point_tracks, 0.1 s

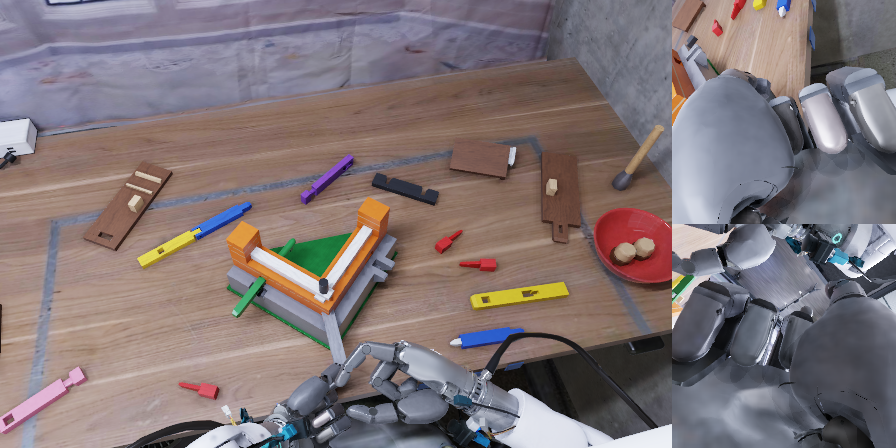R 16 217 667, -92 31 -21, 38 85 -37, 25, tips -31 -140 247, -30 -175 249, -8 -135 151, 11 -139 143, 32 -146 135. L 12 228 828, 72 -52 46, 2 68 73, 9, tips -18 158 235, -18 174 236, 0 141 147, 18 145 139, 35 150 128. Camera 883, 0 -56 -83
0: (432.8, 360.9, 0.693)
1: (341.6, 379.1, 0.676)
2: (355.3, 413.8, 0.659)
3: (-0.031, -0.140, 0.247)
4: (-0.030, -0.175, 0.249)
5: (-0.008, -0.135, 0.151)
6: (0.011, -0.139, 0.143)
7: (0.032, -0.146, 0.135)
10: (284.5, 422.7, 0.773)
11: (343.6, 374.2, 0.839)
12: (343.4, 365.3, 0.818)
13: (-0.018, 0.158, 0.235)
14: (-0.018, 0.174, 0.236)
15: (0.000, 0.141, 0.147)
16: (0.018, 0.145, 0.139)
17: (0.035, 0.150, 0.128)

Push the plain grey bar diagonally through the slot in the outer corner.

0: (432.7, 361.1, 0.693)
1: (341.4, 379.3, 0.676)
2: (355.1, 413.9, 0.659)
4: (-0.030, -0.176, 0.249)
10: (283.8, 419.0, 0.776)
11: (342.8, 369.5, 0.838)
12: (342.6, 363.4, 0.824)
